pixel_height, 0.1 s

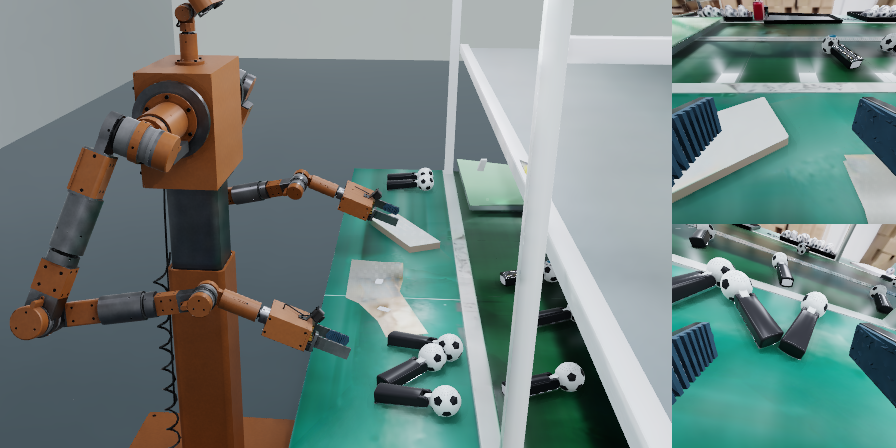R 12 771 1406, 93 37 -8, 2 -26 -97, 88. L 166 762 2162, 92 37 -10, -10 -1 -99, 88. Camera 875, 0 34 94, 100 0 0

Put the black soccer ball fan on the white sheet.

R344345102501502503472 L393217109501501505460
